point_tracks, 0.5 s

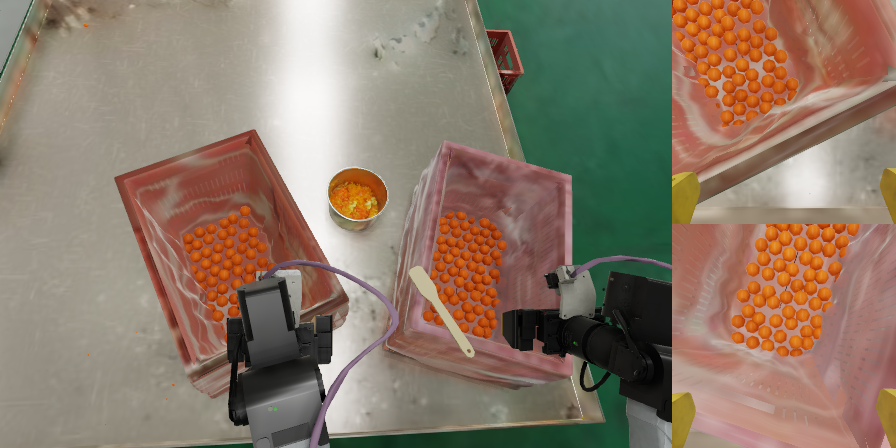R 338 159 671, -13 -2 99, 99 -1 13, 94. L -85 161 623, -11 -2 99, 99 -1 11, 94. Camera 941, 10 -44 -89
0: (593.8, 341.8, 0.552)
1: (506.5, 321.0, 0.663)
2: (569.7, 318.0, 0.678)
10: (279.1, 354.4, 0.504)
11: (318.2, 326.5, 0.629)
12: (243.7, 329.4, 0.617)

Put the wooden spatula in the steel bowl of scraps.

0: (597.6, 327.7, 0.568)
1: (515.5, 305.1, 0.681)
2: (574.0, 305.5, 0.692)
10: (317.3, 354.3, 0.514)
11: (342.6, 322.1, 0.640)
12: (276.3, 327.7, 0.625)
